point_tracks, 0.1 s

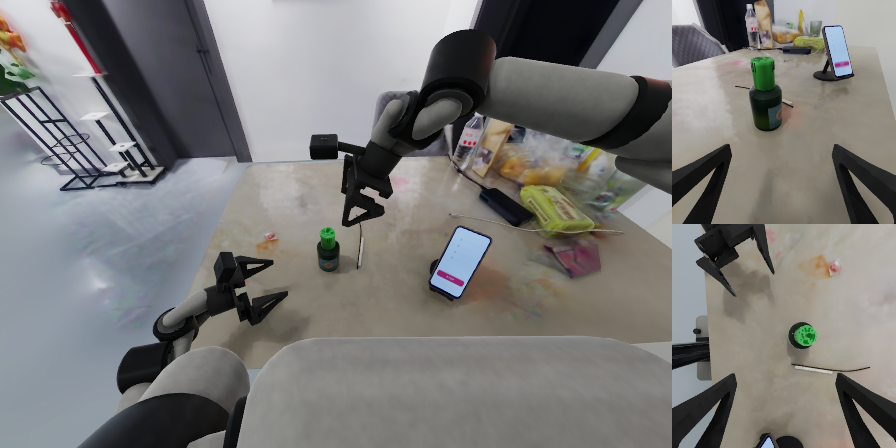R 22 -37 435, -43 62 66, 0 -73 69, 89. L -136 122 505, 85 -24 47, 50 62 -60, 89. Base. Camera 543, -1 -70 -72
0: (382.8, 153.1, 0.356)
1: (348.2, 225.4, 0.397)
2: (346.5, 187.1, 0.472)
10: (216.1, 299.7, 0.449)
11: (284.2, 298.6, 0.472)
12: (267.3, 260.9, 0.538)
base: (0.000, 0.000, 0.000)

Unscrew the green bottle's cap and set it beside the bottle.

0: (382.9, 153.1, 0.356)
1: (348.3, 225.3, 0.397)
2: (346.5, 187.1, 0.472)
10: (216.0, 299.7, 0.449)
11: (284.2, 298.7, 0.472)
12: (267.2, 260.8, 0.538)
base: (0.010, -0.001, 0.000)
